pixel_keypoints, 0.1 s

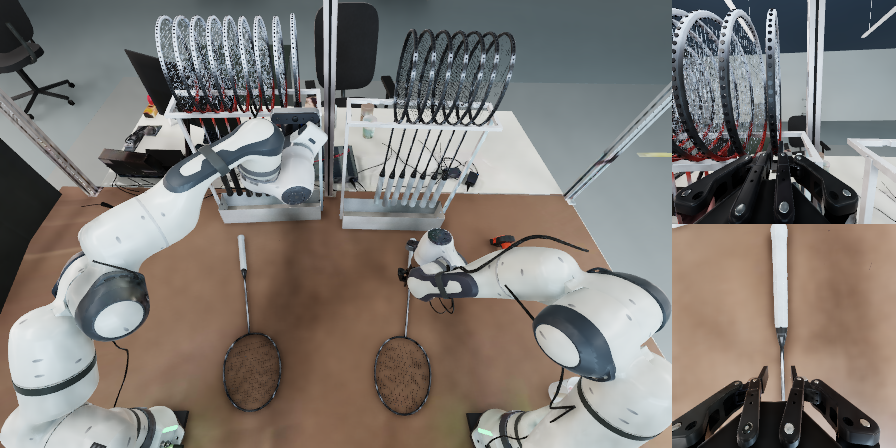R 293 235 1144, -2 57 82, 98 18 -10, 41. L -114 -352 884, -6 -82 57, 100 -3 6, 10. Camera 1116, 3 -58 -81

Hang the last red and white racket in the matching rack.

R582570503568589502580592503 L461365496466327497458327498
